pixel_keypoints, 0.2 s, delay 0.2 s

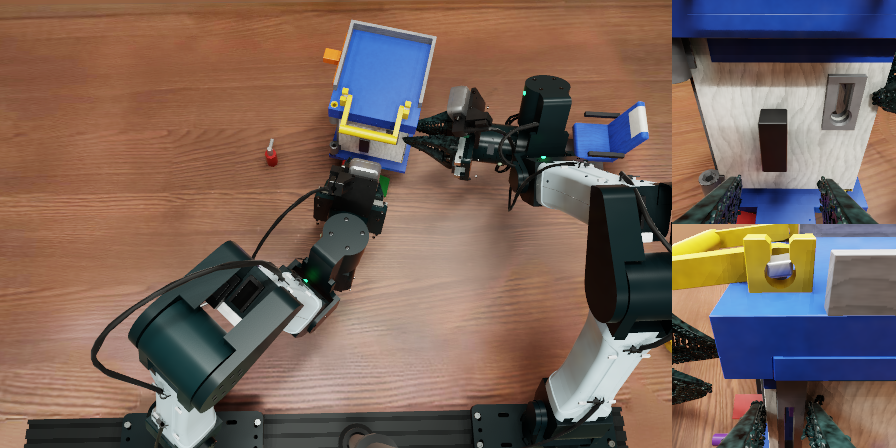R 117 -134 846, -96 -17 24, 24 -92 31, 17. L 38 -85 854, 24 -84 48, 97 24 -7, 33. Camera 899, 0 -33 -95

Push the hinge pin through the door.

R661382500576380501581352499 L502529485540430483501417484
